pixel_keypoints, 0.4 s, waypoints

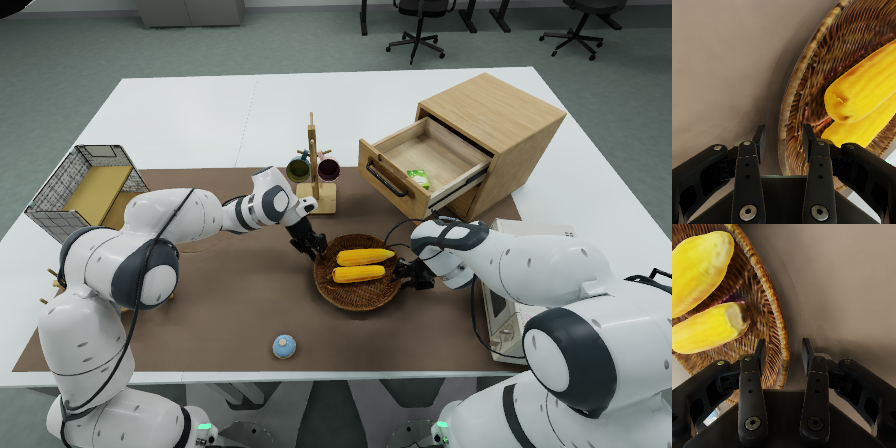R 196 185 1034, -50 48 72, 81 55 20, 40. L -57 111 1096, 45 77 46, 79 -10 -61, 40. Camera 961, -2 -62 -79

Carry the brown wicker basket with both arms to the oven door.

R597555460560570463577588465 L458491469483533473471535469
